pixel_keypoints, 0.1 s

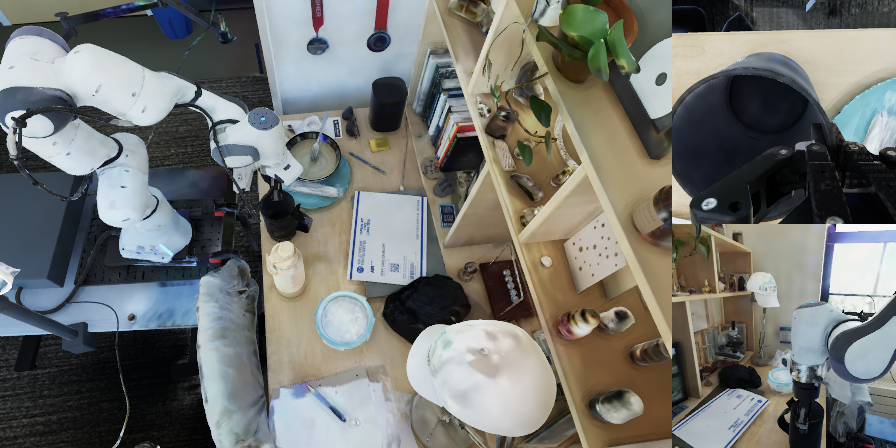R -173 -88 1289, -2 44 90, -9 -89 44, 7. Camera 1266, 0 -45 -89

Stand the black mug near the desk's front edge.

R437423503442460504443452501
